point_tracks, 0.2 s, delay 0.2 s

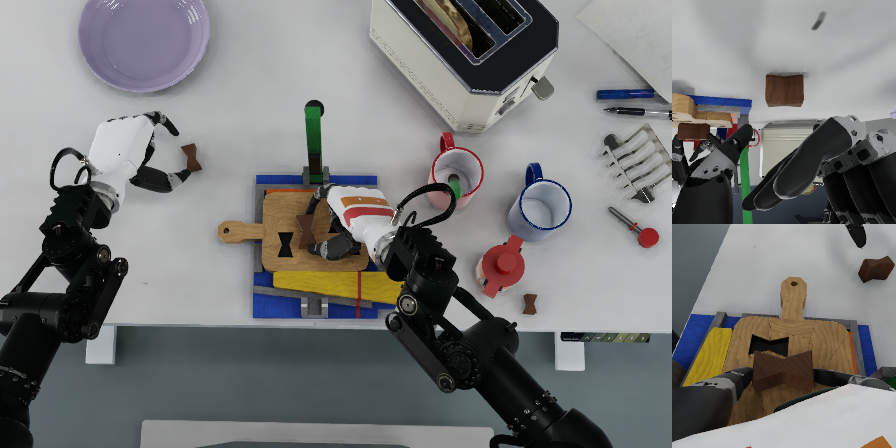R -36 8 1233, -78 19 60, -7 -97 22, 43, tips -51 101 197, -57 163 213, -54 106 159, -75 108 152, -95 111 146. L -222 -101 1259, 78 -9 62, -27 -94 22, 53, tips 33 100 189, 37 184 197, 42 129 142, 58 138 132, 77 145 123. Camera 1260, 0 -22 -97
0: (380.0, 212.2, 1.161)
1: (311.7, 251.8, 1.227)
2: (308.8, 207.8, 1.240)
3: (-0.051, 0.101, 0.197)
4: (-0.057, 0.163, 0.213)
5: (-0.054, 0.106, 0.159)
6: (-0.075, 0.108, 0.152)
7: (-0.095, 0.111, 0.146)
10: (98.5, 155.7, 1.185)
11: (172.8, 128.7, 1.267)
12: (185.0, 176.2, 1.251)
13: (0.033, 0.100, 0.189)
14: (0.037, 0.184, 0.197)
15: (0.042, 0.129, 0.142)
16: (0.058, 0.138, 0.132)
17: (0.077, 0.145, 0.123)

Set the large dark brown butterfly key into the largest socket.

0: (384.1, 210.3, 1.147)
1: (312.9, 235.0, 1.216)
2: (311.9, 220.8, 1.220)
10: (98.5, 155.9, 1.185)
11: (172.8, 129.2, 1.267)
12: (184.8, 175.9, 1.252)
13: (0.033, 0.101, 0.189)
